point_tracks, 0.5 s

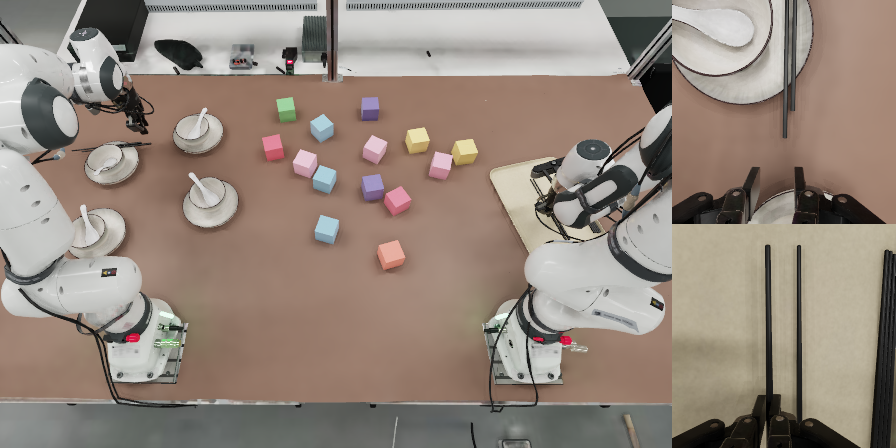R 685 -37 1229, 20 40 89, 95 -30 -7, 6. L -638 -323 1280, -2 44 90, -16 -89 43, 29. Camera 1119, 0 -45 -89
0: (562.9, 194.6, 1.122)
1: (546.6, 213.6, 1.230)
2: (554.5, 211.1, 1.228)
10: (127.2, 100.6, 1.172)
11: (144.7, 121.2, 1.291)
12: (143.8, 132.6, 1.270)

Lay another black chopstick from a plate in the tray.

0: (559.5, 193.3, 1.144)
1: (544.7, 211.6, 1.252)
2: (550.8, 209.6, 1.250)
10: (125.2, 101.7, 1.188)
11: (143.3, 122.4, 1.306)
12: (142.1, 133.7, 1.284)
